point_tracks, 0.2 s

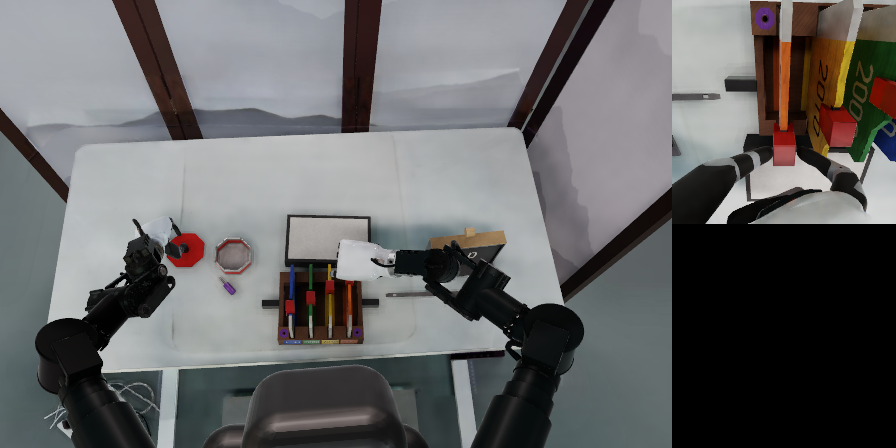R 29 113 1220, -6 35 94, -100 1 -6, 21, tips -29 133 182, -35 170 191, -34 130 137, -57 132 135, -75 133 133. L -362 41 1320, 44 27 86, -27 -87 41, 31, tips 48 126 183, 55 173 190, 48 129 136, 70 131 131, 89 132 128. Camera 1275, 2 -43 -90
0: (354.4, 260.1, 1.108)
1: (358.8, 276.1, 1.221)
2: (340.1, 276.4, 1.219)
3: (-0.029, 0.133, 0.182)
4: (-0.035, 0.170, 0.191)
5: (-0.034, 0.130, 0.137)
6: (-0.057, 0.132, 0.135)
7: (-0.075, 0.133, 0.133)
10: (143.2, 227.9, 1.218)
11: (179.1, 231.9, 1.331)
12: (182.5, 251.2, 1.310)
13: (0.048, 0.126, 0.183)
14: (0.055, 0.173, 0.190)
15: (0.048, 0.129, 0.136)
16: (0.070, 0.131, 0.131)
17: (0.089, 0.132, 0.128)

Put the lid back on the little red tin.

0: (354.4, 259.9, 1.107)
1: (360.5, 275.9, 1.221)
2: (338.5, 276.2, 1.218)
10: (143.3, 227.9, 1.218)
11: (179.0, 231.0, 1.332)
12: (182.8, 252.3, 1.309)
13: (0.048, 0.127, 0.182)
